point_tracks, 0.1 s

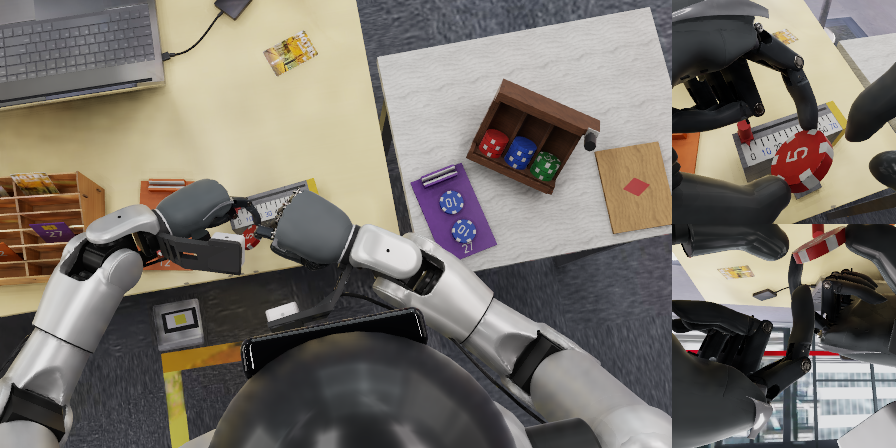R -98 22 1063, -63 -8 77, -64 -51 -58, 21, tips 47 114 102, 42 137 120, 16 103 60, 2 115 66, -20 114 63. L -133 18 1094, 54 44 71, -56 82 -8, 35, tips 57 -112 107, 46 -158 112, 21 -111 51, 1 -118 56, -19 -119 55. Camera 1260, 0 -16 -99
0: (319.3, 248.5, 0.971)
1: (277.2, 246.7, 1.075)
2: (257.2, 232.3, 1.051)
3: (0.047, 0.114, 0.102)
4: (0.042, 0.137, 0.120)
5: (0.016, 0.103, 0.060)
6: (0.002, 0.115, 0.066)
7: (-0.020, 0.114, 0.063)
10: (189.0, 197.8, 1.009)
11: (234.2, 251.7, 1.092)
12: (255.9, 220.5, 1.097)
13: (0.057, -0.112, 0.107)
14: (0.046, -0.158, 0.112)
15: (0.021, -0.111, 0.051)
16: (0.001, -0.118, 0.056)
17: (-0.019, -0.119, 0.055)

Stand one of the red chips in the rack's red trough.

0: (316.7, 249.4, 0.979)
1: (275.2, 248.0, 1.084)
2: (253.8, 231.9, 1.057)
3: (0.047, 0.115, 0.102)
4: (0.042, 0.136, 0.120)
10: (189.2, 197.9, 1.009)
11: (238.4, 246.0, 1.093)
12: (252.0, 226.4, 1.096)
